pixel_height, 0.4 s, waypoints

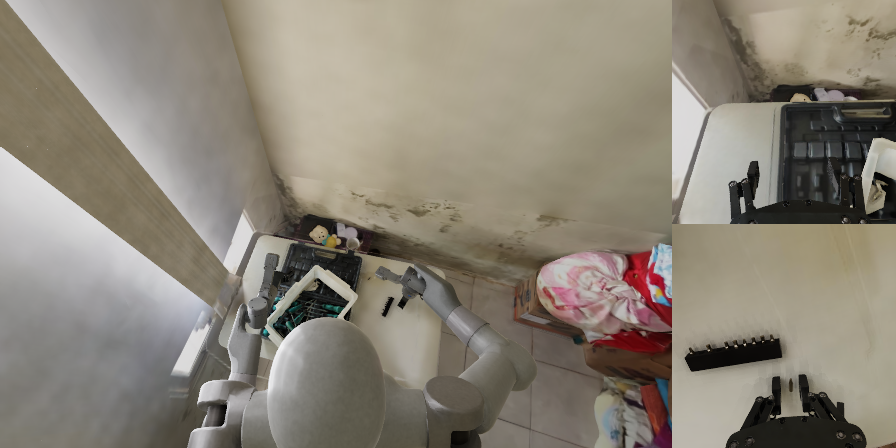R 259 1254 354, 0 100 0, 58 0 82, 19. L -219 1129 450, 12 56 82, 99 2 -16, 70. Camera 1269, -1 87 49, 100 1 0

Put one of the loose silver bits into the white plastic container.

R403302008500500500499
